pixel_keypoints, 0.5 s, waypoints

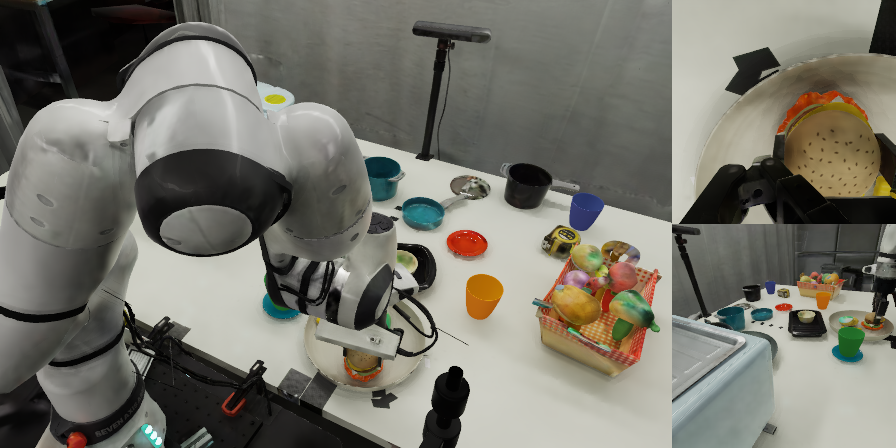R 53 256 1005, -1 76 65, -94 -22 25, 65. Camera 891, 0 -76 -64

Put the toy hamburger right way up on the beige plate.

R533637503557709499505685506
